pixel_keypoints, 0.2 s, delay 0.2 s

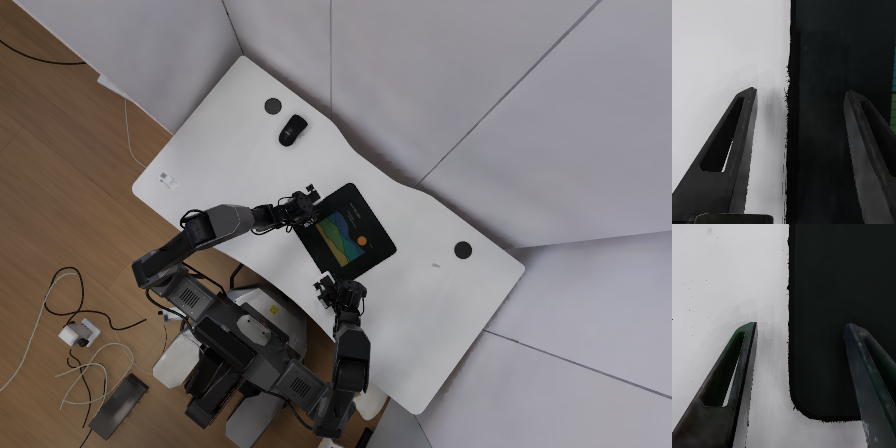R -24 183 1336, -33 -44 84, 85 -53 5, 44. L -68 -63 1350, 51 -25 82, 54 84 -9, 43. Camera 1369, 0 -10 -99

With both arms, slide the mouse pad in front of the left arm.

R505618508490587509495583507 L457484512480476513477469510
